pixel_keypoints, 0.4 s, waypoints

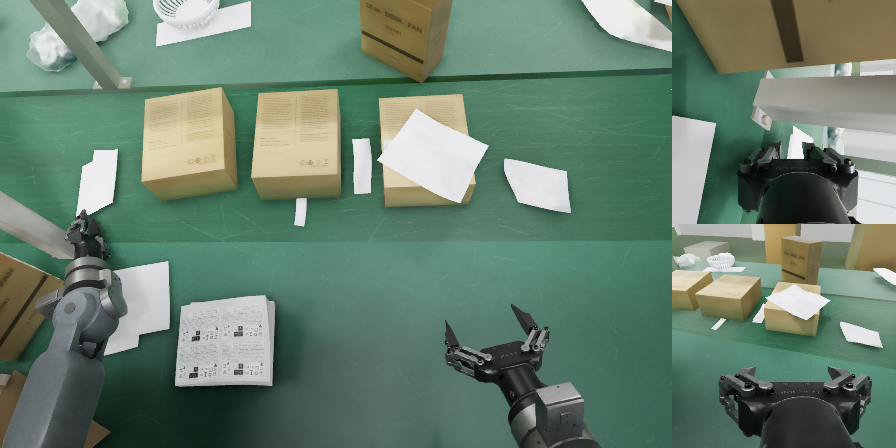R 218 136 701, -12 -51 85, 97 -22 1, 102. L -535 -13 984, -40 -57 72, -27 -67 -69, 31. Camera 872, -9 -39 -92

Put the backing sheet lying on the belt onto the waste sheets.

L250524513244466517255483507
